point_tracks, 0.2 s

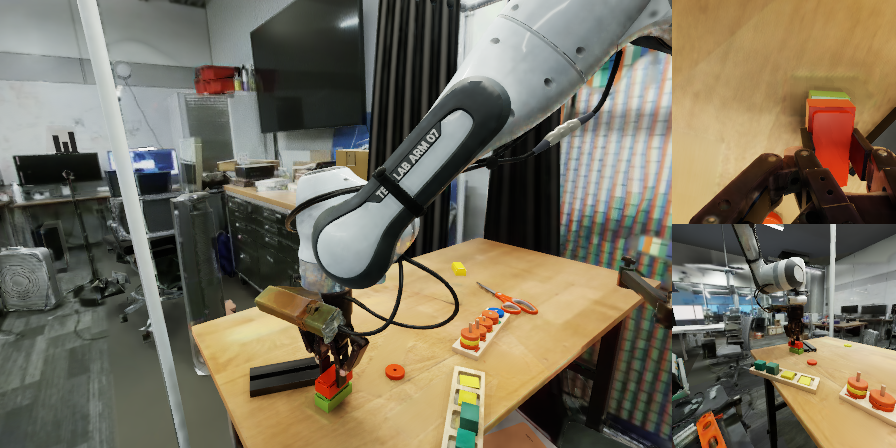R -4 255 568, 4 97 23, -78 -11 62, 32. Camera 436, -3 -97 -24
0: (330.2, 310.0, 0.541)
1: (345.5, 381.1, 0.552)
2: (321.9, 369.3, 0.584)

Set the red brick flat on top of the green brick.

0: (327.3, 308.7, 0.543)
1: (334.5, 375.2, 0.566)
2: (325.6, 370.4, 0.578)
